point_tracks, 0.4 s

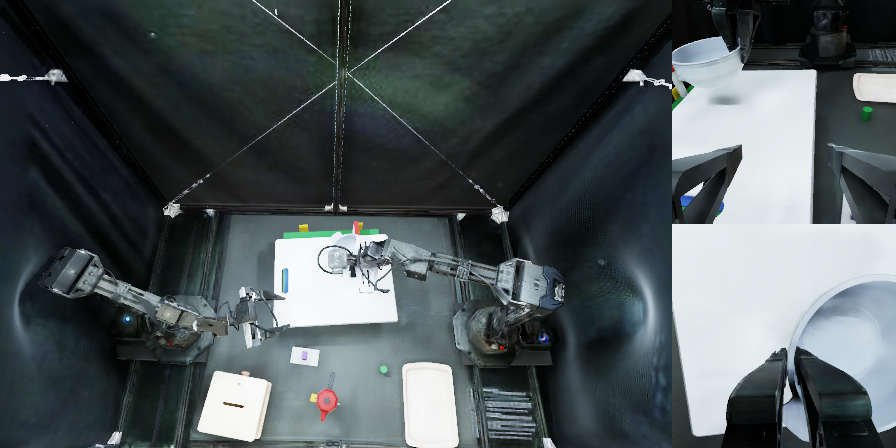R 45 138 1083, -38 34 86, -4 -94 35, 3. L -140 237 1028, 90 -4 43, 20 92 -34, 66. Camera 1239, 2 -44 -90
0: (371.6, 262.3, 0.980)
1: (352.3, 277.0, 1.079)
2: (351.8, 268.8, 1.087)
10: (238.7, 318.7, 0.977)
11: (286.4, 328.2, 1.013)
12: (281.4, 296.5, 1.043)

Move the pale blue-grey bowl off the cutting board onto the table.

0: (421.5, 257.1, 0.984)
1: (398.0, 266.6, 1.090)
2: (399.5, 260.1, 1.097)
10: (238.7, 318.7, 0.977)
11: (286.5, 328.2, 1.013)
12: (281.5, 296.5, 1.042)
